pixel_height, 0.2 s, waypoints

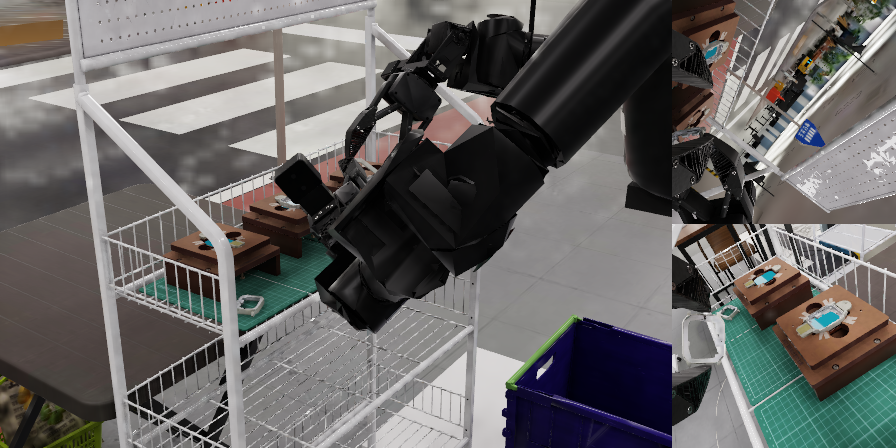R 42 443 1316, -55 72 -42, 76 64 11, 50. L -12 430 1250, -14 -8 99, 78 -63 6, 46. Camera 624, 0 38 93, 100 0 0

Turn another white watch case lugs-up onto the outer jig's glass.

R348167198478496510485 L332179197526508496501
